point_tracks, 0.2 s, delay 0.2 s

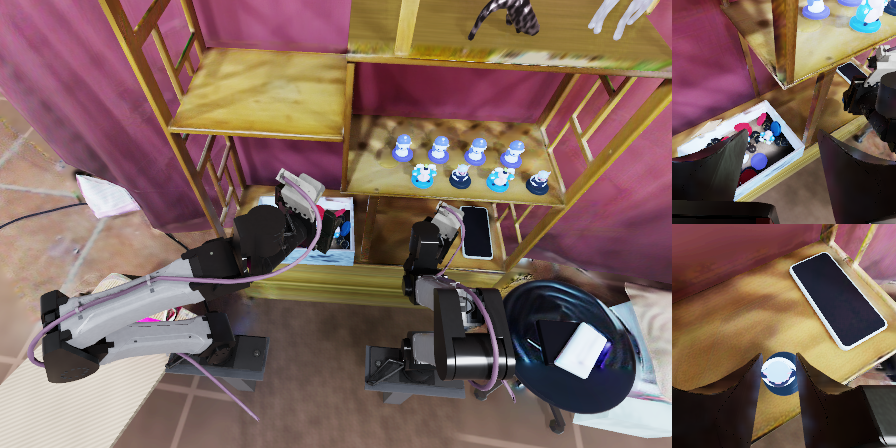R 265 33 963, 50 -49 71, 84 47 -27, 32. L -27 -25 732, 57 -58 58, 81 50 -29, 72. Camera 900, 1 -54 -84
0: (421.1, 262.2, 0.878)
1: (427.6, 231.6, 0.970)
2: (445.7, 241.2, 0.956)
10: (283.3, 249.0, 0.662)
11: (341.2, 223.1, 0.719)
12: (304.4, 200.5, 0.745)

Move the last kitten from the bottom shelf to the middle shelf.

0: (416.0, 279.4, 0.837)
1: (424.5, 245.2, 0.925)
2: (437.1, 250.9, 0.916)
10: (283.3, 249.0, 0.663)
11: (341.3, 223.2, 0.719)
12: (304.3, 200.5, 0.746)
